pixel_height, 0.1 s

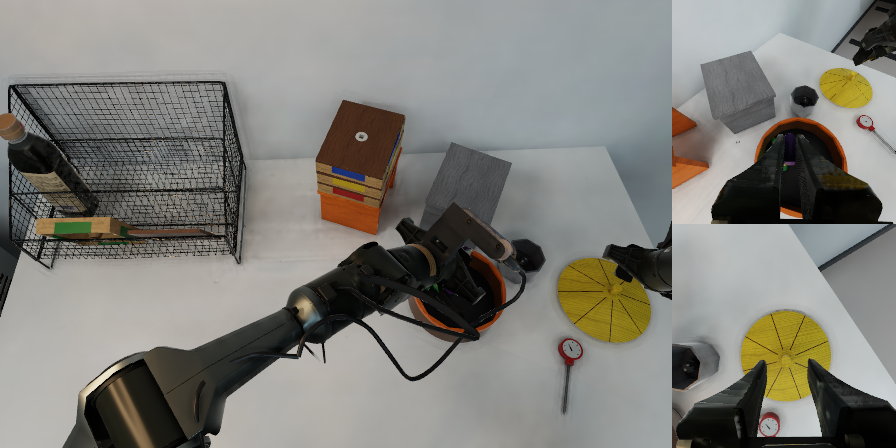R 476 680 301, 17 93 32, 89 0 -46, 40. L 180 606 304, 61 65 46, 61 -2 -79, 9. Camera 792, 0 87 50, 100 0 0

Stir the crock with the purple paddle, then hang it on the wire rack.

R636275112500500500499 L457250192498501506491
